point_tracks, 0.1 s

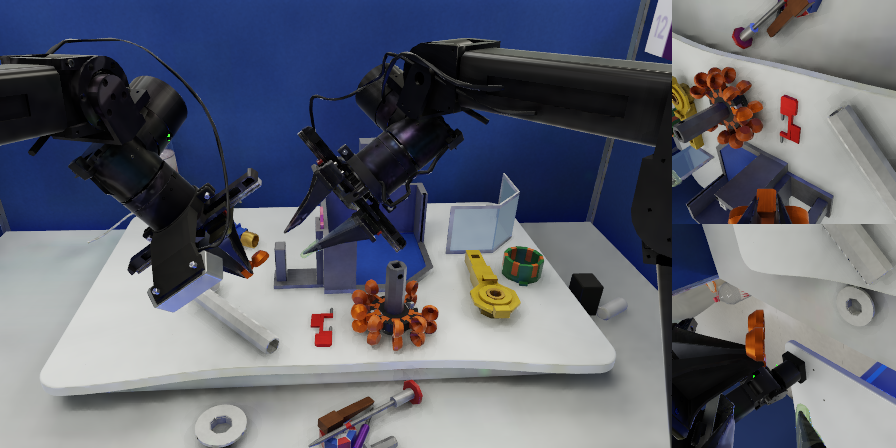R -37 13 582, -77 64 8, 63 74 24, 29. L -103 47 581, 59 63 51, -80 53 27, 9. Camera 465, 0 -88 -48
0: (387.1, 165.9, 0.573)
1: (288.1, 219.5, 0.576)
2: (317.1, 252.2, 0.588)
10: (159.7, 195.1, 0.520)
11: (232.7, 272.8, 0.585)
12: (252.2, 259.6, 0.577)

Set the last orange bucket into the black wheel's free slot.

0: (387.1, 166.0, 0.573)
1: (287.9, 219.3, 0.576)
2: (317.2, 252.3, 0.588)
10: (162.5, 195.6, 0.517)
11: (242.9, 269.3, 0.579)
12: (256.0, 260.2, 0.572)
